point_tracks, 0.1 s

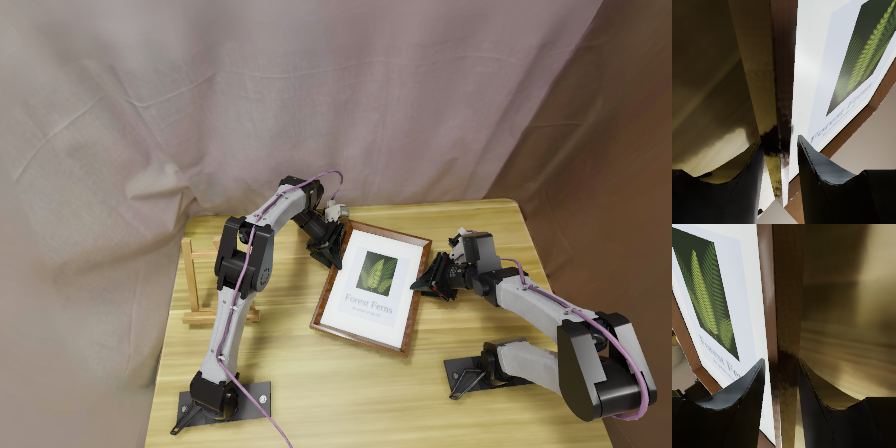R 209 162 916, -58 9 81, 70 57 44, 24. L 1 108 959, 63 67 38, 66 -21 -72, 24. Camera 917, -3 -51 -86
0: (458.3, 290.5, 0.819)
1: (412.8, 283.2, 0.906)
2: (423.0, 291.6, 0.925)
10: (306.4, 234.7, 0.914)
11: (341.7, 263.4, 0.943)
12: (330.9, 265.6, 0.975)

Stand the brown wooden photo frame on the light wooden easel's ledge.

0: (459.3, 283.5, 0.810)
1: (416.4, 276.2, 0.903)
2: (421.0, 280.0, 0.913)
10: (303.0, 229.2, 0.897)
11: (337.0, 257.6, 0.938)
12: (332.1, 258.6, 0.952)
